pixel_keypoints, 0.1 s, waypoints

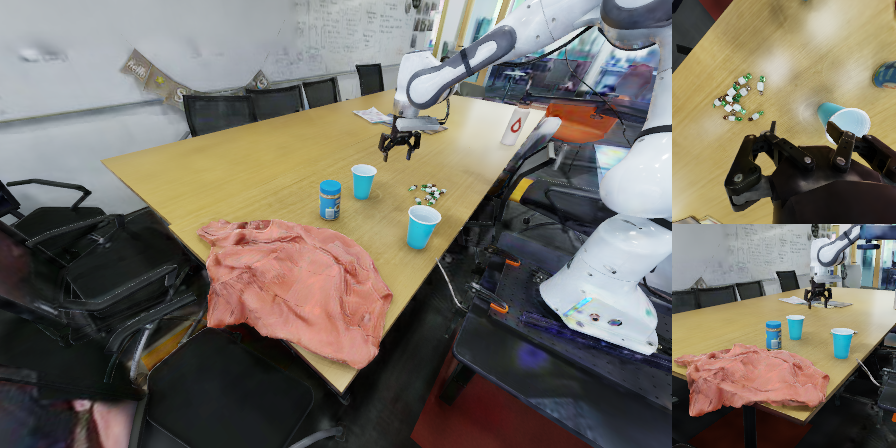R 228 -237 973, -2 78 62, -98 12 -18, 88. Camera 565, 4 -79 -61

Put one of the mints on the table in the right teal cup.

R579357506583404510559408499
